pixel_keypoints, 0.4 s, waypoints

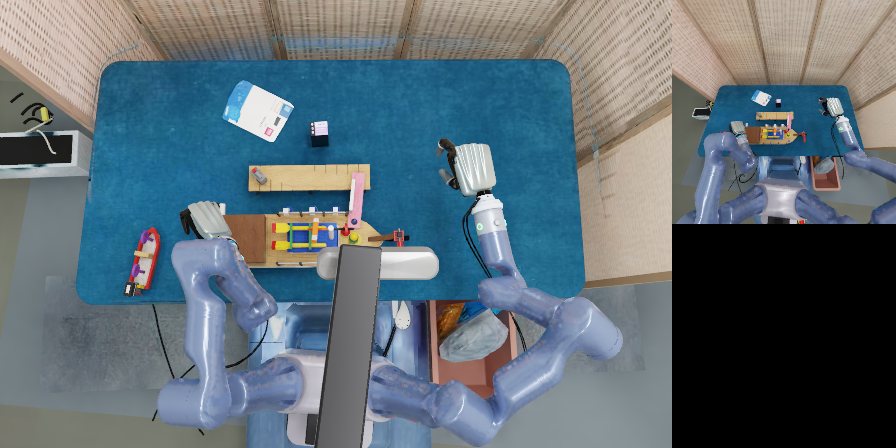R 230 -131 1130, -63 -10 77, -18 -95 -27, 28, tips -33 84 130, -32 134 132, -28 83 92, -42 84 79, -72 98 93. L -334 13 1283, -40 26 88, -27 -95 16, 0, tips 14 90 118, 11 114 118, 15 85 84, 29 85 71, 58 99 87. Camera 1422, 0 -17 -99

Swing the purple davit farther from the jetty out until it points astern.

R651411500606428500602392499t500501500i500500500l500500500 L375488502365503501367515501
